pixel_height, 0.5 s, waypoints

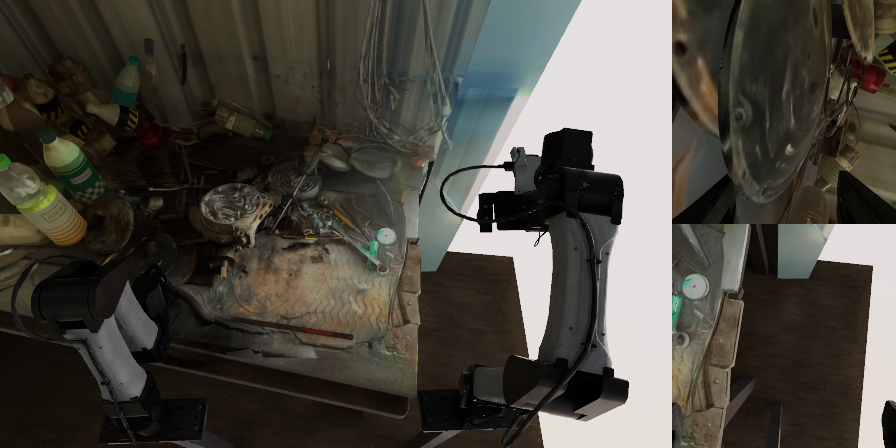R 313 612 433, -1 88 48, 100 1 1, 98. L -451 902 463, -34 38 86, -23 -92 32, 50. Camera 940, -1 83 56, 100 1 0

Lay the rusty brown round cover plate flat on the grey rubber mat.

L156276036499500499501
